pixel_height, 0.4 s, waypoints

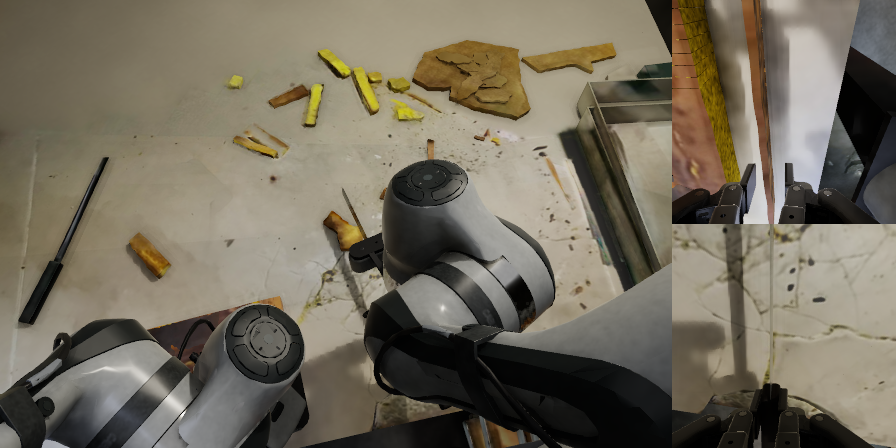R 121 684 136, 10 97 -20, 91 -1 41, 17. L -186 688 28, -36 92 -12, 24 -3 -97, 28. Camera 772, 0 90 43, 100 0 0

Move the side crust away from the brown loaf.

R415335095502505502483 L202408083502499504499
